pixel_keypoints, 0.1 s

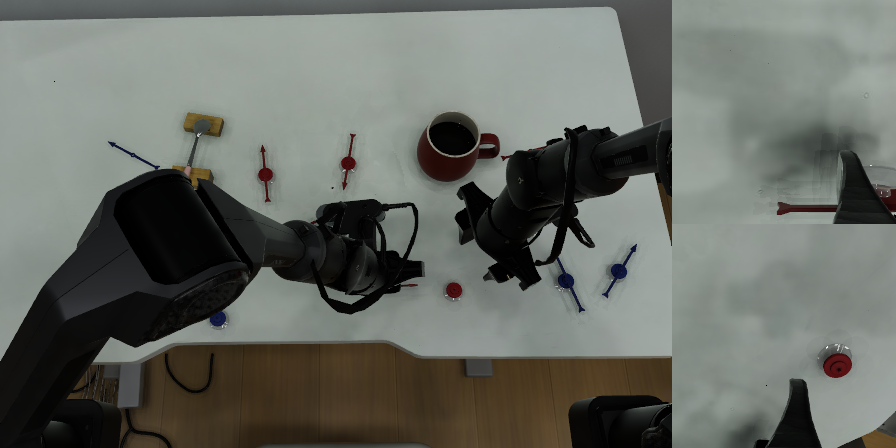R 192 41 803, -8 40 91, 49 81 -32, 51. L 65 70 851, 34 13 93, 94 -8 -34, 25. Camera 855, -1 -35 -94

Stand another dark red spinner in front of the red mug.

R675491500628511501660582499 L521549495559575494536583488
